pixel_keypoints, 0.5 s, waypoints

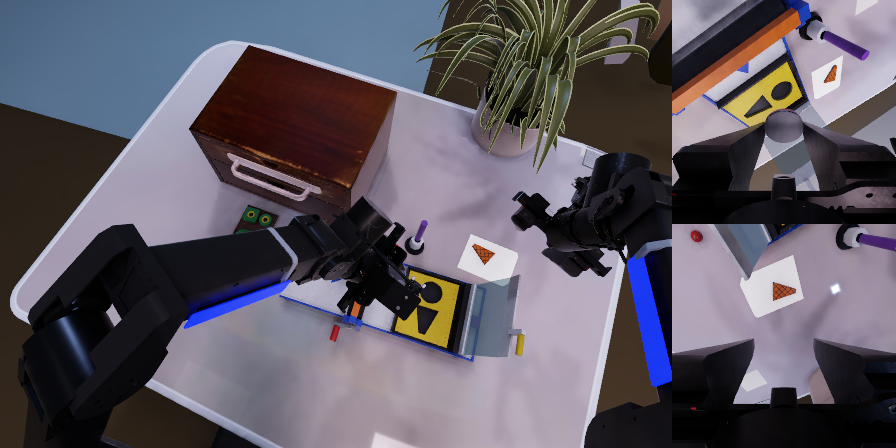R 340 26 627, 1 14 99, -70 -71 11, 57. L 102 93 654, 61 27 75, 57 -80 -18, 39. Camera 803, -2 -39 -92

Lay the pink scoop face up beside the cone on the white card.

R740514444660555431643488378 L498547491573543390558549447
